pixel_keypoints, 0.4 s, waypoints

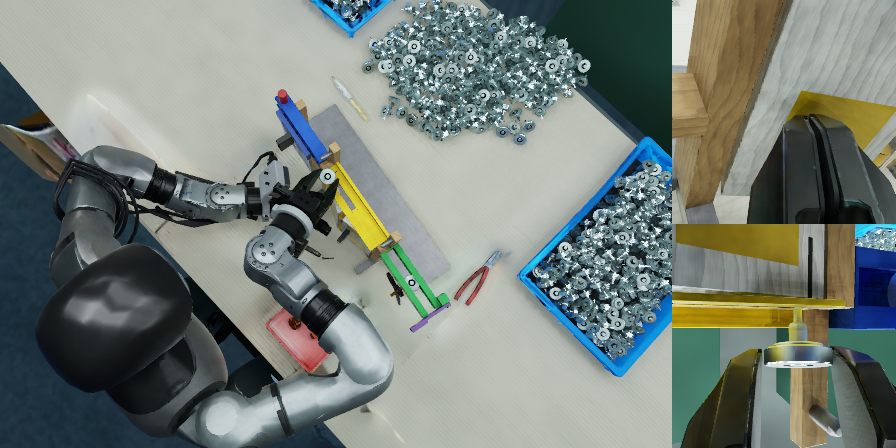R -15 -70 832, 47 -68 57, -85 -52 8, 24. L -23 -42 951, 98 -4 18, 12 87 -47, 0. Camera 1013, 0 -16 -99

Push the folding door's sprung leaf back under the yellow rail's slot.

R450513506496439506485428503 L418467500487471500486457500
